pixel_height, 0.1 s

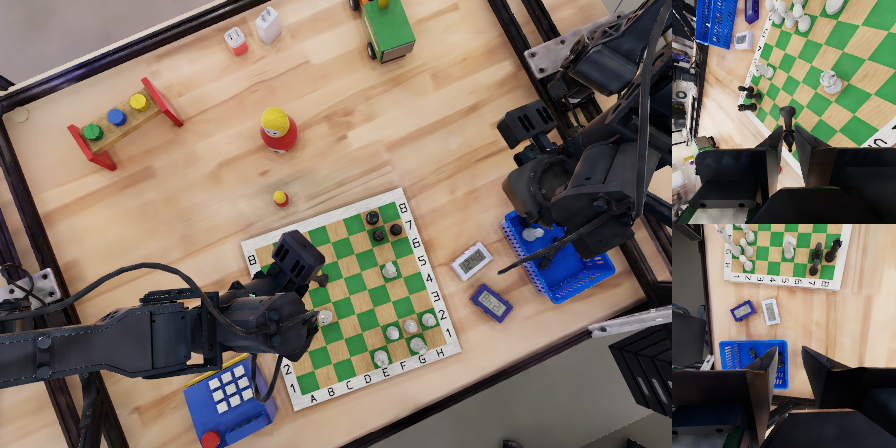R 249 553 95, -14 97 -22, -44 13 89, 27. L -46 625 -6, 52 80 29, -49 56 -67, 13. Camera 704, 0 99 11, 100 0 0

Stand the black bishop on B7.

R528200151500500500501 L299275080514509511487
